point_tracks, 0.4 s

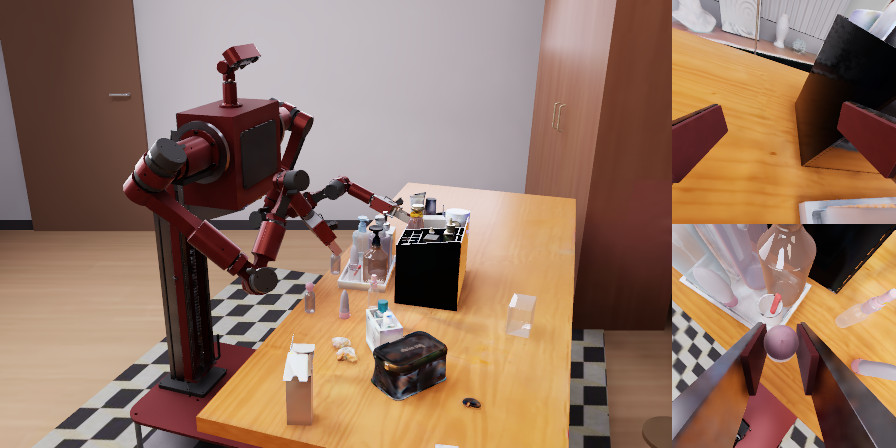R -2 78 1983, 54 70 47, 35 32 -88, 23. L 269 -13 2256, 86 47 -20, -25 4 -97, 92. Camera 903, 0 -94 -34
0: (314.1, 222.1, 1.927)
1: (333.1, 246.7, 2.002)
2: (337.9, 251.6, 1.964)
10: (382.2, 204.6, 2.279)
11: (409.6, 220.9, 2.202)
12: (413.7, 219.7, 2.310)

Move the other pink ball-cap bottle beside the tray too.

0: (308.6, 245.0, 1.833)
1: (327.5, 270.1, 1.907)
2: (331.0, 272.4, 1.891)
10: (382.2, 204.6, 2.279)
11: (409.7, 220.9, 2.202)
12: (413.8, 219.7, 2.310)
